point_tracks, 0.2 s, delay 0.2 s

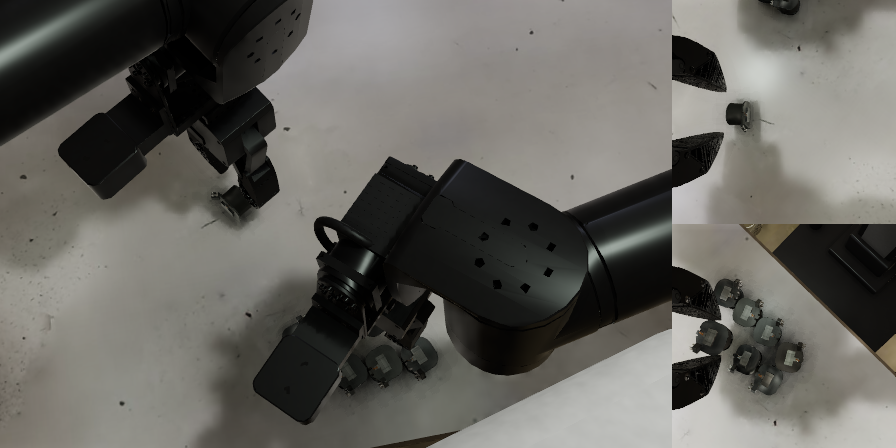R 34 88 780, 1 32 95, -83 -53 19, 36. L -96 -43 825, 0 40 92, -69 -66 29, 41. Camera 827, 0 -31 -95
0: (377.7, 285.4, 0.667)
1: (397.5, 334.3, 0.775)
2: (347.7, 301.5, 0.786)
10: (222.7, 118.7, 0.715)
11: (218.1, 161.2, 0.834)
12: (258.8, 201.1, 0.816)

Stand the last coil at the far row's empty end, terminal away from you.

0: (379.6, 291.0, 0.677)
1: (394.1, 335.0, 0.786)
2: (354.9, 309.0, 0.794)
10: (223.3, 119.4, 0.724)
11: (217.5, 161.8, 0.843)
12: (258.7, 201.9, 0.825)
